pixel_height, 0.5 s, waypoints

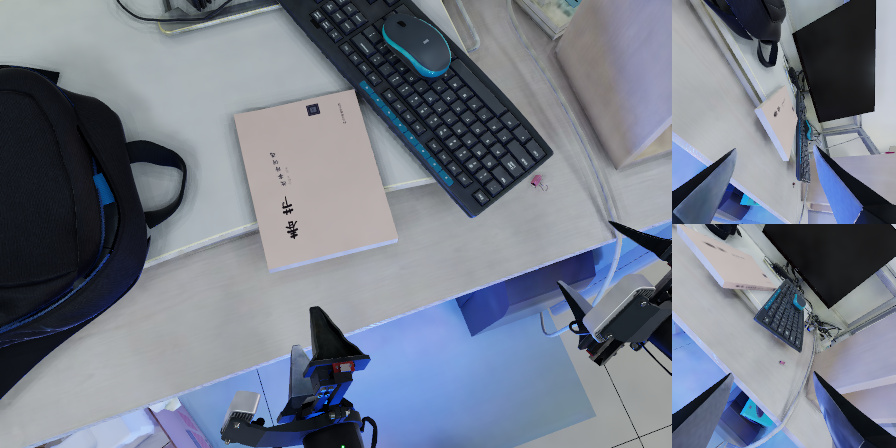R 290 681 194, -57 30 77, 49 -63 60, 88. L -30 668 102, -25 25 94, 25 -92 31, 88. Camera 795, 0 94 33, 100 0 0

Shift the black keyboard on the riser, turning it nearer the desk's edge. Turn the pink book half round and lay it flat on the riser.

R587221130532476465500 L360286129509484467500
